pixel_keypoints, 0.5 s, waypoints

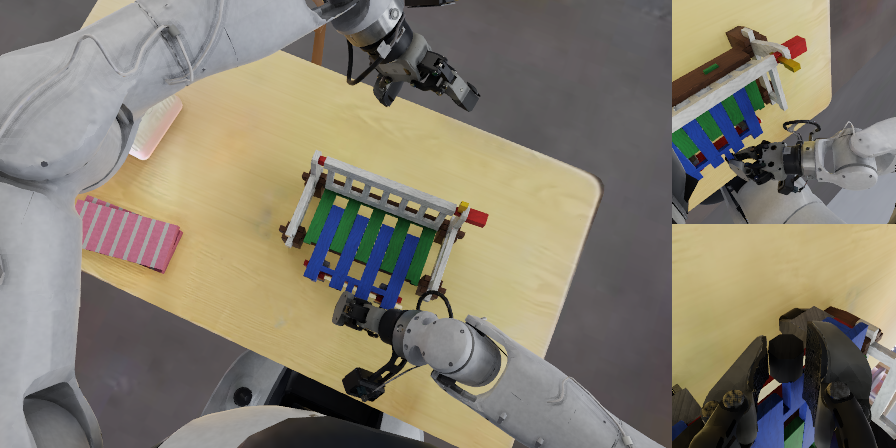R 13 152 834, -66 -9 75, -66 -41 -63, 21. L 136 -170 650, 59 42 69, 63 29 -72, 119. Camera 920, 0 -24 -97

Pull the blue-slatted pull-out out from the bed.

R550685490504659483496654498 L553227500640326498560310503
